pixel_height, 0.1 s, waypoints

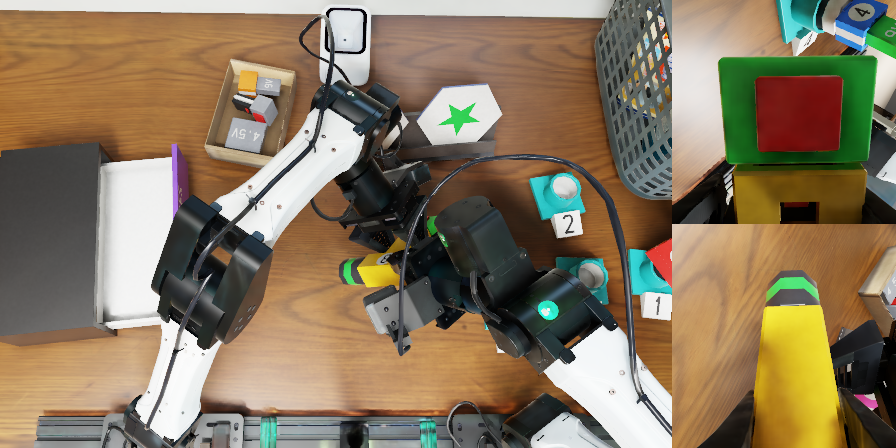R 99 707 183, -47 81 35, -45 -56 70, 35. L 112 741 222, 55 63 -55, 68 -72 -13, 51. Camera 900, 2 94 33, 100 -2 0

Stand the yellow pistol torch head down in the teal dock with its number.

R402270193499500499465 L408248159499500500466
